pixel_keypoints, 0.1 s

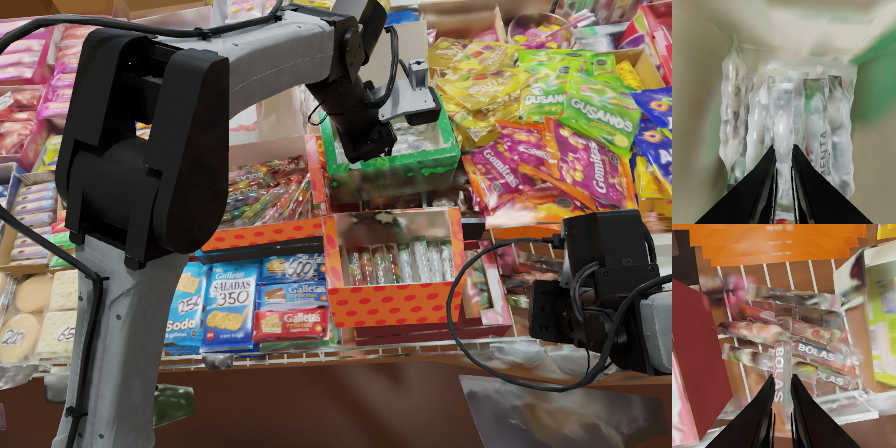R 280 107 614, 16 11 98, 98 9 -17, 15. L 66 -104 699, 41 36 84, 24 85 -48, 15. Camera 592, -10 -50 -86

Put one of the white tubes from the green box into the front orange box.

R765640489715626491741630492 L511308483547393487541369484
